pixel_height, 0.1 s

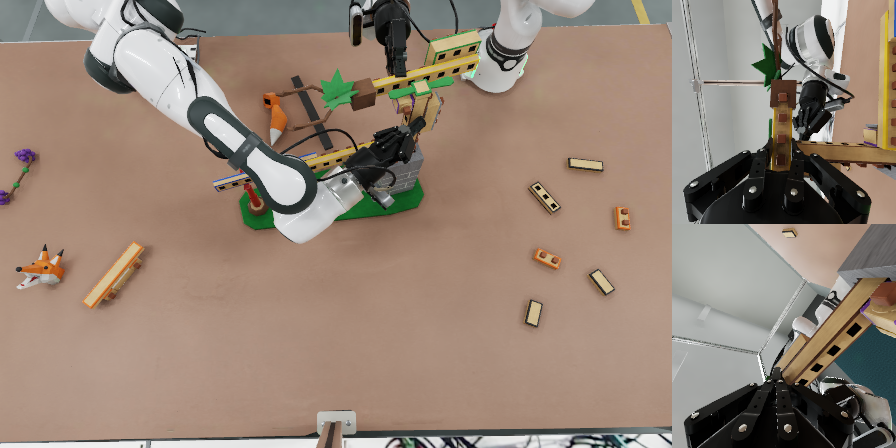R 156 698 472, 78 -24 58, -38 55 74, 0. L 114 654 550, 5 -1 -100, 1 100 -1, 31. Camera 1046, -2 94 34, 100 2 0

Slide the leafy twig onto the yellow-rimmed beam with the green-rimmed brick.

R419124347500500500500 L401079394503500502469
